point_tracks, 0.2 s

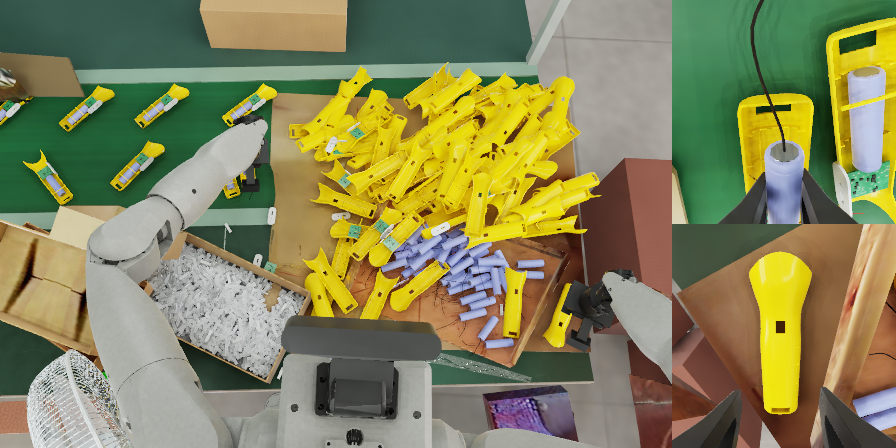R 549 203 1319, 0 36 93, -89 -43 16, 45. L -239 -158 1532, -21 26 94, -97 6 -23, 18. Camera 1391, 0 -36 -93
0: (598.0, 300.0, 1.208)
1: (589.2, 319.0, 1.314)
2: (562.2, 306.1, 1.325)
10: (249.0, 147.0, 1.419)
11: (239.0, 164.7, 1.528)
12: (253.2, 164.3, 1.536)

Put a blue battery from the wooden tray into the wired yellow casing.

0: (597.9, 300.0, 1.208)
1: (589.5, 319.1, 1.314)
2: (561.9, 306.0, 1.325)
10: (249.6, 150.4, 1.431)
11: (241.0, 167.9, 1.540)
12: (252.4, 167.6, 1.547)
